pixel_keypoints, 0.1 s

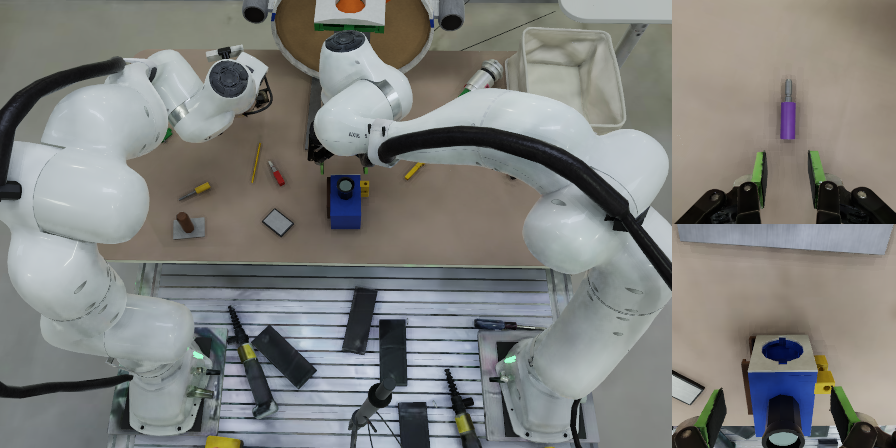R 16 -118 1228, 1 53 84, 100 -2 0, 87. L -228 -273 1352, -11 -5 99, 96 -26 10, 38. Camera 1165, -1 -42 -91

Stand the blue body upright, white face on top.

R507360506481419504533417504 L401315503415323502395330503
